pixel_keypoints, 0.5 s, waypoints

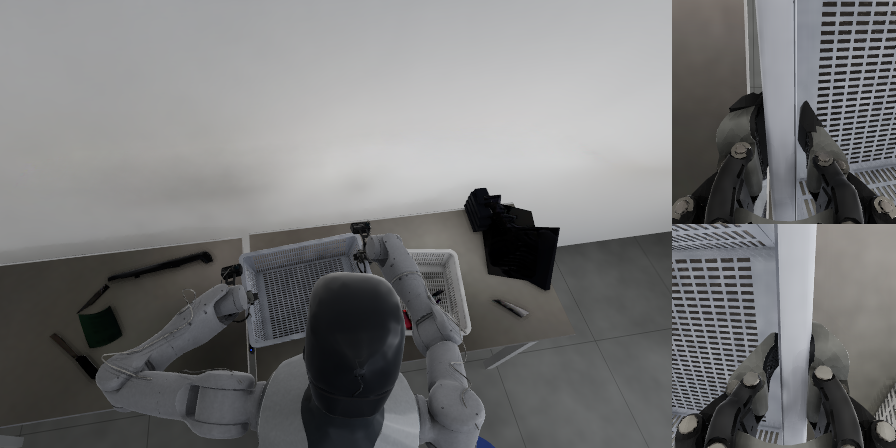R 93 132 1486, -27 24 93, 95 -9 29, 13. L -305 264 1387, 4 16 99, 97 -26 0, 14. Camera 1428, 2 -53 -85

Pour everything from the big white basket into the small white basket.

R533545505520554506525552503 L404615507416612507411614507
